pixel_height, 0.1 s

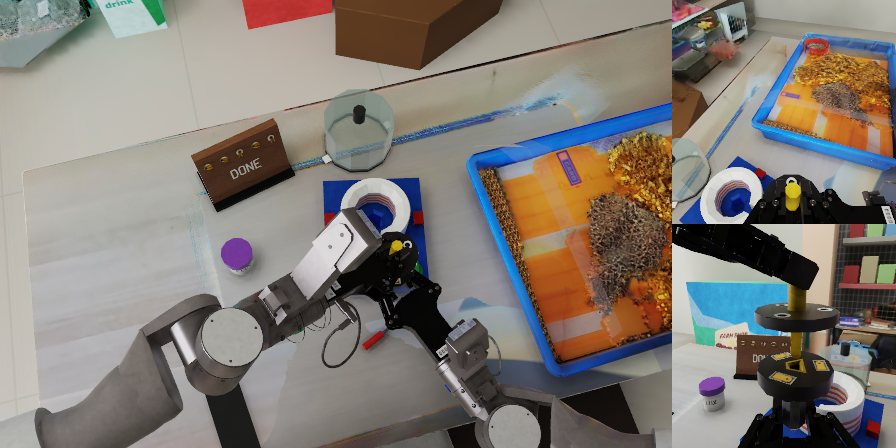R 73 840 249, -59 -1 81, 81 0 59, 20. L 75 721 247, 74 42 53, 58 2 -82, 13. Camera 985, 0 93 36, 100 0 0

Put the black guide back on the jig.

R388274146500500500480 L397249260500500500487
